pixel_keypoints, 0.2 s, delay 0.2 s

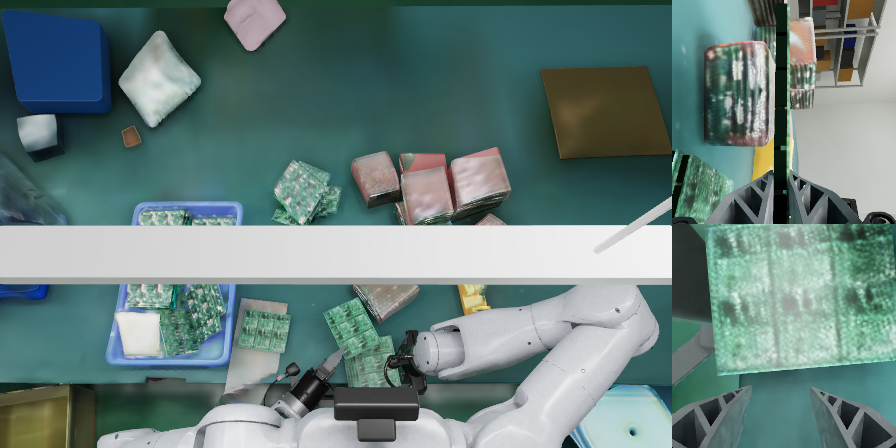R 162 345 1189, -21 37 91, -5 -93 36, 30. L 20 309 1176, 64 -65 40, 11 -44 -89, 7. Camera 1311, -1 -36 -93

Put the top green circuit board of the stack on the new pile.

R584703500567726501565698499 L464742492475667516474672509
